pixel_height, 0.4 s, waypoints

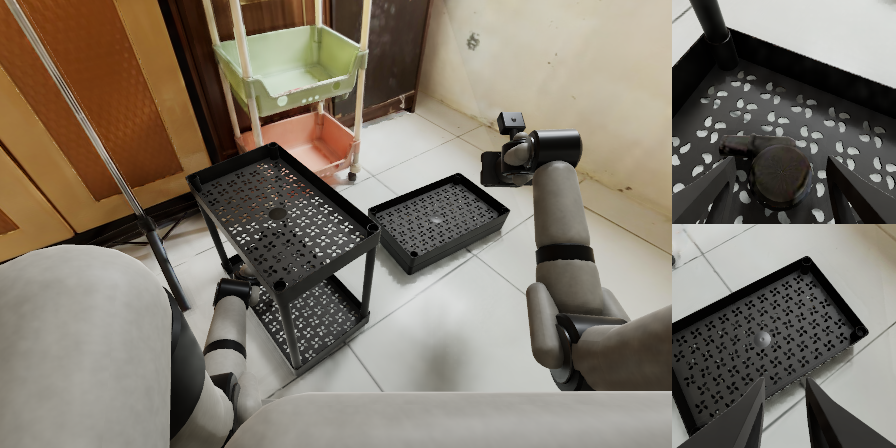R 339 451 594, 3 71 71, 100 0 -4, 26. L -149 700 534, 36 62 70, 89 -1 -45, 57. Base. Camera 741, 0 71 70, 100 0 0

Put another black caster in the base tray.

R490175289500500500501 L279263050502499502502 B500500500
